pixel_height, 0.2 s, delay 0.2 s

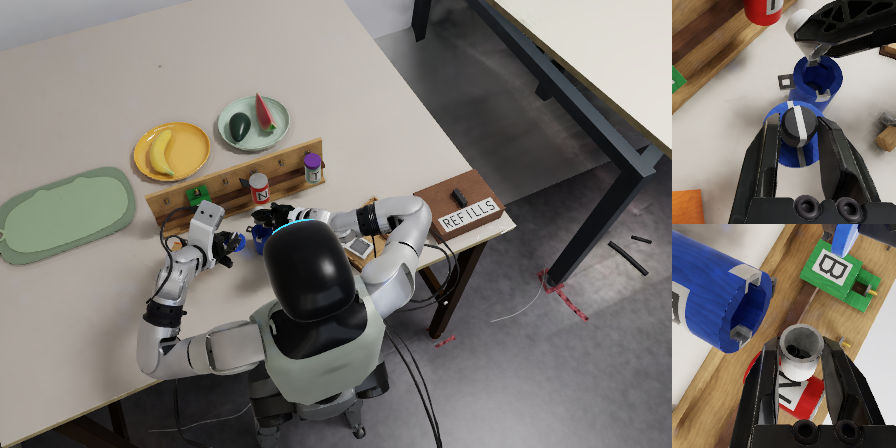R -167 1000 652, -83 43 36, -49 -87 -9, 23. L -216 983 589, 41 58 70, 86 -1 -51, 22. Camera 1104, 0 84 54, 100 -1 0

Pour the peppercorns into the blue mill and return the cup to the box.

R260218102524489488477 L233238121500500500478
